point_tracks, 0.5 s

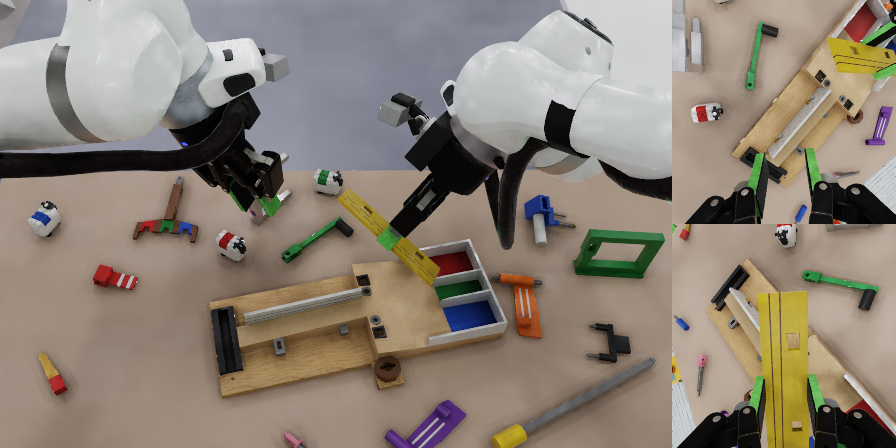R 78 11 871, -54 63 56, 41 -39 83, 41. L -99 -28 822, 32 60 73, 84 18 -52, 39. Camera 836, 0 -62 -79
0: (451.1, 171.6, 0.804)
1: (386.3, 241.6, 0.845)
2: (401.5, 223.5, 0.896)
10: (213.9, 135.5, 0.734)
11: (276.0, 205.7, 0.806)
12: (240.0, 198.4, 0.837)

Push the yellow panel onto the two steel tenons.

0: (444.8, 201.1, 0.759)
1: (364.2, 255.5, 0.800)
2: (369.6, 251.0, 0.819)
10: (225.9, 173.2, 0.676)
11: (279.3, 234.2, 0.768)
12: (268.6, 204.6, 0.790)
